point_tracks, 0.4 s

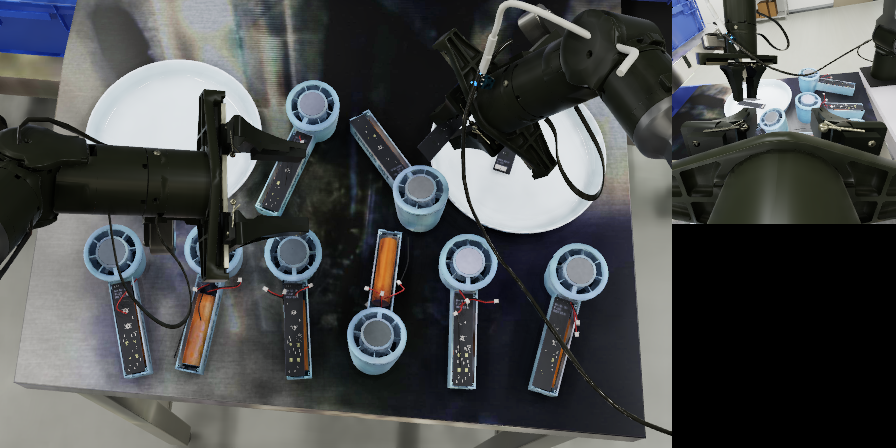R 120 -101 841, -44 16 88, -63 -76 -18, 19. L -40 -31 728, 93 3 37, 4 98 -18, 54. Camera 859, 1 -35 -94
0: (530.7, 89.7, 0.735)
1: (465.3, 139.7, 0.845)
2: (442.4, 110.1, 0.837)
10: (153.9, 182.3, 0.683)
11: (292.5, 230.1, 0.721)
12: (289.9, 148.5, 0.734)

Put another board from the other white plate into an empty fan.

0: (491.5, 146.3, 0.713)
1: (378.7, 192.7, 0.779)
2: (367.5, 157.6, 0.774)
10: (160.9, 188.5, 0.685)
11: (296.7, 240.4, 0.724)
12: (297.0, 158.3, 0.736)
